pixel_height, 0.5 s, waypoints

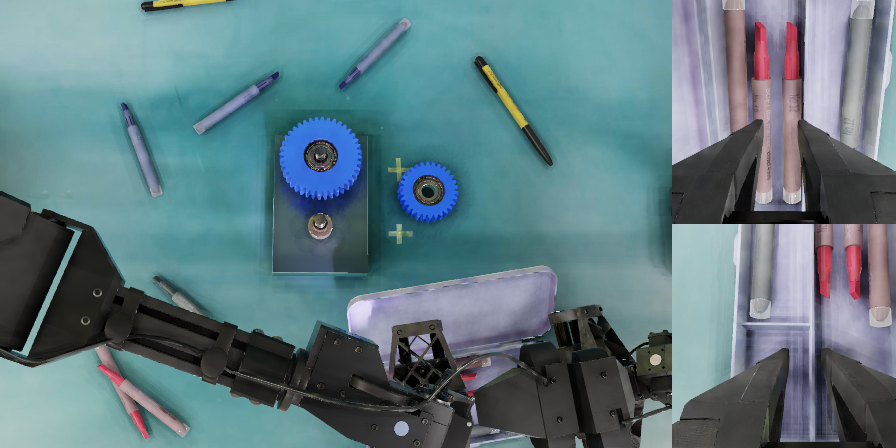R 209 787 -14, -67 73 -13, -18 1 98, 16. L 111 767 -14, 19 98 9, 15 6 -99, 17. Camera 804, 2 98 21, 100 -2 0

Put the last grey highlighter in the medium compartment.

R524393013500501499499 L430393079500506500499
